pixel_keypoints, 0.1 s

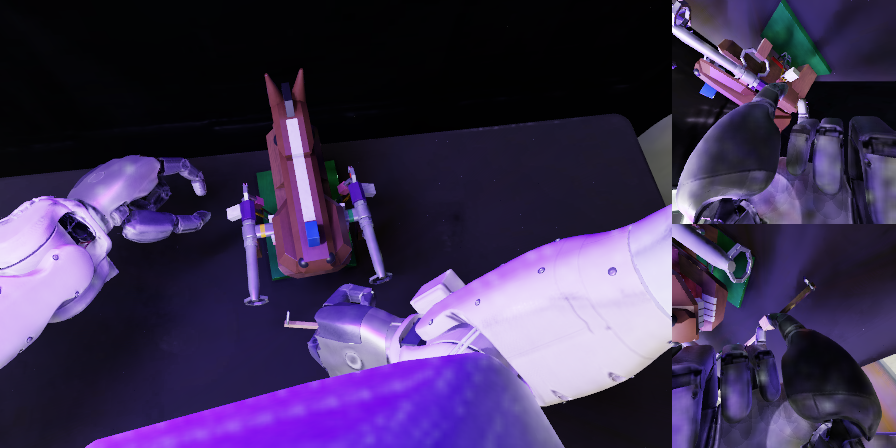R 14 127 694, -6 -17 98, 99 10 8, 13, tips -45 -81 192, -43 -105 197, -27 -77 97, -7 -80 92, 12 -87 82. L -179 -27 733, 62 19 76, -23 -88 41, 26, tips -47 74 189, -45 113 194, -27 81 96, -7 82 90, 12 88 79. Camera 798, 0 -42 -91

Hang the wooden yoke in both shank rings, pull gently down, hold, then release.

R502715489483635484499632483 L284436500364446501369494499t500501500i500500500m500500500
